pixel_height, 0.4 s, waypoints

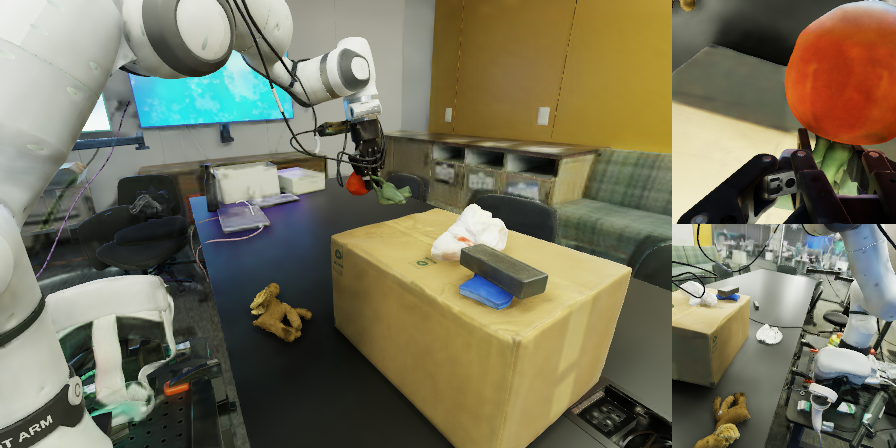R 89 207 861, 14 99 -9, 66 -2 75, 28. Camera 560, -1 35 94, 100 4 0

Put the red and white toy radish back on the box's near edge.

R388191360500529504472
